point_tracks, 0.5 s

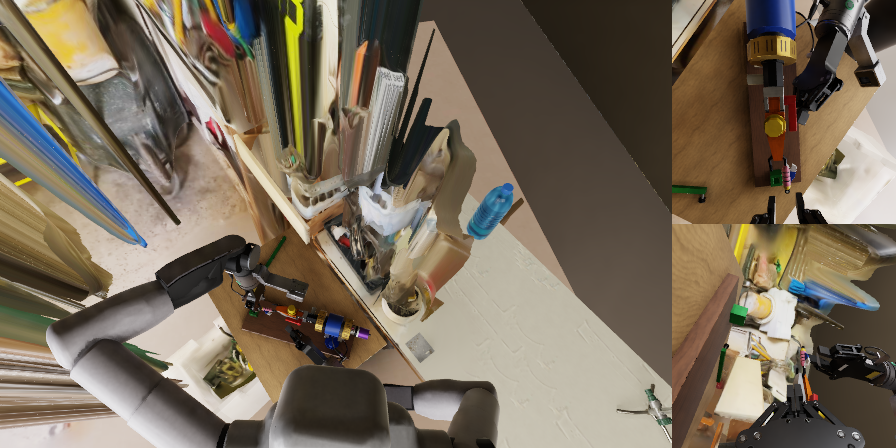R -135 300 1123, -73 -65 21, -12 -17 -98, 0. L -213 219 1095, 2 56 83, -28 79 -54, 24. Camera 1202, 1 -47 -88
0: (319.1, 358.5, 1.099)
1: (289.9, 328.0, 1.133)
2: (288.2, 328.6, 1.114)
10: (251.7, 283.4, 0.996)
11: (257.0, 309.3, 1.083)
12: (263.0, 295.3, 1.106)

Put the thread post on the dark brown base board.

0: (319.2, 358.4, 1.099)
1: (290.0, 327.9, 1.133)
2: (288.3, 328.5, 1.114)
10: (247.4, 268.7, 1.010)
11: (260.6, 291.5, 1.104)
12: (261.6, 276.8, 1.125)
